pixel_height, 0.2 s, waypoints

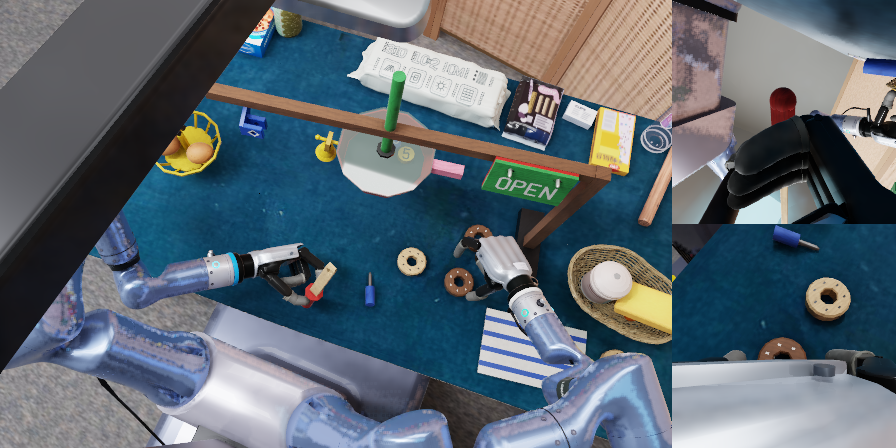R 254 1024 272, -56 82 -10, -19 -1 98, 72, tips -23 61 137, -29 151 136, -29 83 76, -47 87 73, -63 88 64. L -44 982 222, 69 -7 -72, 71 26 66, 18, tips 32 88 132, 37 126 130, 36 85 76, 53 87 71, 70 91 66. Camera 1083, 0 94 35, 100 0 0

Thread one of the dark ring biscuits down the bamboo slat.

R464278041500500500508t500500500i500500500 L313295100500500500482t500499500i500501500
